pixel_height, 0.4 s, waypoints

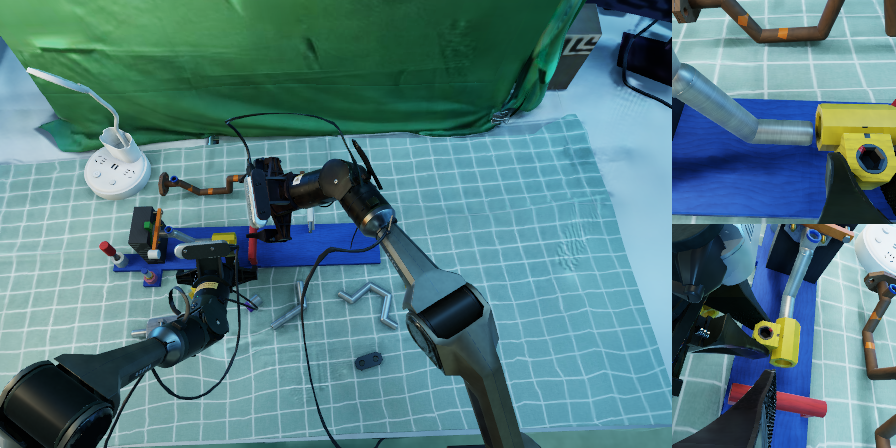R -145 757 396, -76 64 10, -15 -32 94, 97. L -207 851 342, -5 59 81, 100 0 6, 24. Camera 902, 1 90 43, 100 -2 0

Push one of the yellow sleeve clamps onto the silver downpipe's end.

R250207145500499500501 L225256045498501500487
